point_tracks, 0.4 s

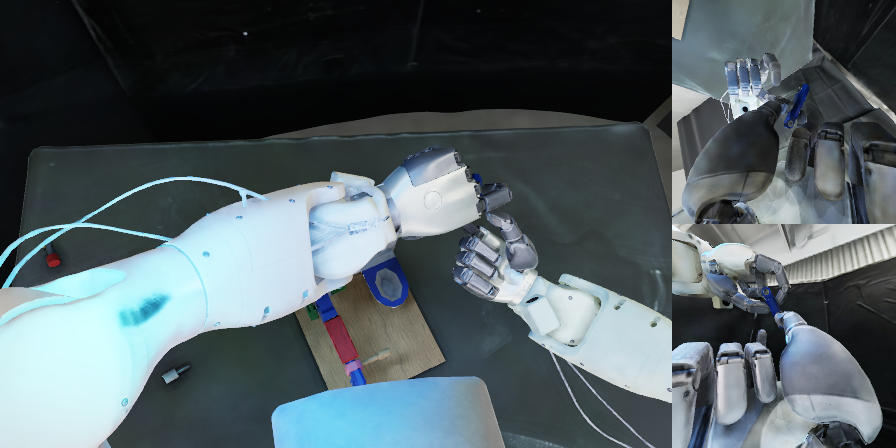R 182 -11 786, -38 -52 -76, 87 7 -48, 28, tips -42 -77 198, -38 -111 197, -20 -77 98, -1 -80 91, 17 -86 81. L 176 -34 747, 49 -17 85, 70 -51 -51, 13, tips -42 87 192, -42 109 193, -20 75 101, 1 78 94, 18 84 83. Camera 1037, 0 -33 -94
0: (491.5, 259.0, 0.878)
1: (457.3, 214.1, 0.798)
2: (493.2, 216.4, 0.775)
3: (-0.042, -0.077, 0.198)
4: (-0.038, -0.111, 0.197)
5: (-0.020, -0.077, 0.098)
6: (-0.001, -0.080, 0.091)
7: (0.017, -0.086, 0.081)
10: (444.1, 211.2, 0.644)
11: (487.8, 189.4, 0.738)
12: (466.3, 203.5, 0.755)
13: (-0.042, 0.087, 0.192)
14: (-0.042, 0.109, 0.193)
15: (-0.020, 0.075, 0.101)
16: (0.001, 0.078, 0.094)
17: (0.018, 0.084, 0.083)

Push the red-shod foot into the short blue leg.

0: (460.6, 288.5, 0.848)
1: (450.4, 220.6, 0.777)
2: (490.0, 224.6, 0.768)
4: (-0.038, -0.110, 0.197)
10: (443.9, 211.4, 0.645)
11: (483.4, 192.3, 0.742)
12: (470.3, 200.8, 0.752)
16: (0.000, 0.078, 0.094)
